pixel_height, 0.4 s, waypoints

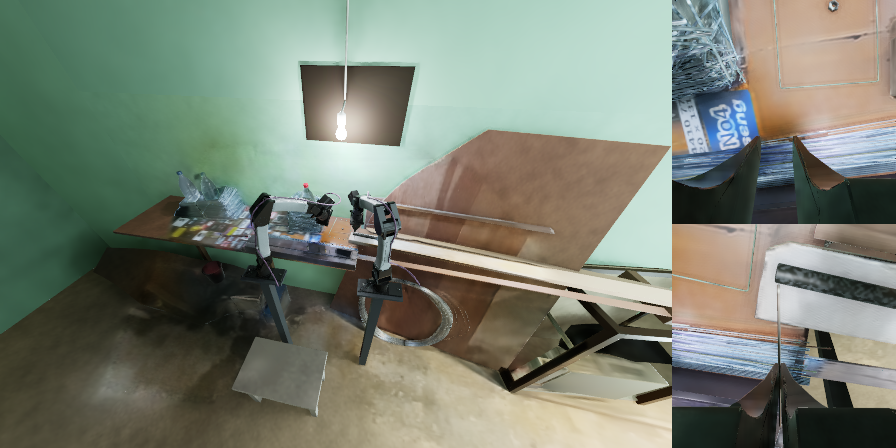R 118 812 943, -2 93 36, 99 6 -9, 1. L -62 793 969, 22 73 65, 93 4 -36, 24. Camera 934, 0 63 77, 100 0 0

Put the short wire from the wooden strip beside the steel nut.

R342222086510503504499 L310220188492492498499
